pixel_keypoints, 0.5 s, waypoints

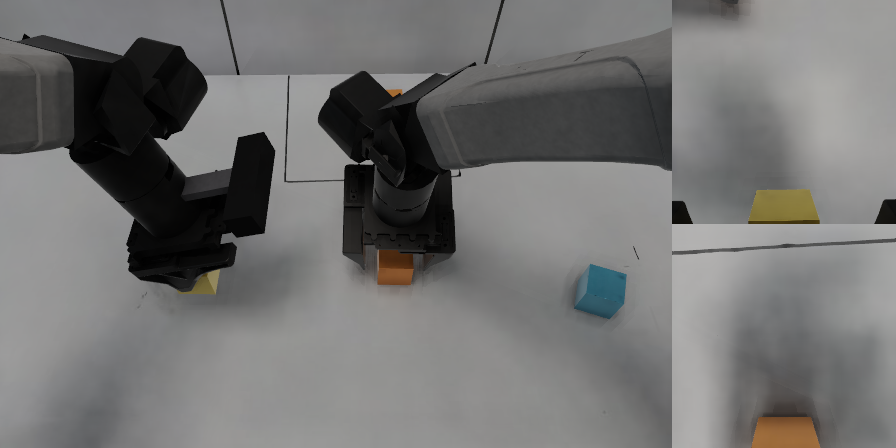R 70 47 628, 4 31 95, 100 2 -5, 69. L -161 46 562, 31 55 77, -3 82 -58, 37. Camera 571, -3 -57 -82

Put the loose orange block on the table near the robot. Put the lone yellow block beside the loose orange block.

R571495437524545449598546449 L280465500349576519353552481
